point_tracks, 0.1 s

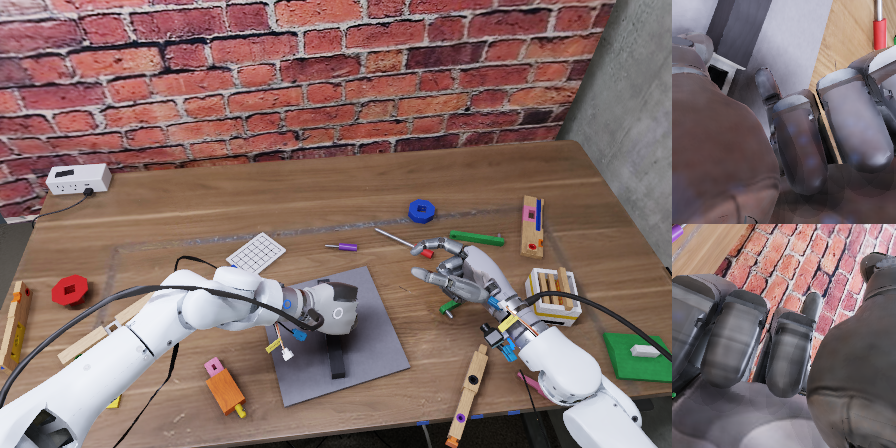R 138 68 795, -99 -2 12, -11 57 -81, 38, tips -60 -142 231, -57 -188 232, -26 -147 132, -5 -150 127, 11 -158 120. L -13 180 933, -10 -6 99, 99 -12 9, 37, tips -75 145 218, -74 191 218, -34 149 119, -14 153 120, 4 157 115. Camera 873, 0 -65 -76
0: (489.6, 266.0, 0.780)
1: (416.5, 253.1, 0.818)
2: (417.5, 274.7, 0.771)
3: (-0.060, -0.142, 0.231)
4: (-0.057, -0.188, 0.232)
5: (-0.026, -0.147, 0.132)
6: (-0.005, -0.150, 0.127)
7: (0.011, -0.158, 0.120)
10: (335.2, 331.3, 0.814)
11: (343.4, 311.8, 0.936)
12: (315.1, 315.8, 0.930)
13: (-0.075, 0.145, 0.218)
14: (-0.074, 0.191, 0.218)
15: (-0.034, 0.149, 0.119)
16: (-0.014, 0.153, 0.120)
17: (0.004, 0.157, 0.115)

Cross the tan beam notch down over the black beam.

0: (489.6, 266.1, 0.780)
1: (416.5, 252.7, 0.819)
2: (417.5, 275.2, 0.770)
4: (-0.056, -0.187, 0.231)
10: (335.0, 329.3, 0.798)
11: (344.1, 309.1, 0.920)
12: (313.8, 313.3, 0.914)
13: (-0.075, 0.145, 0.217)
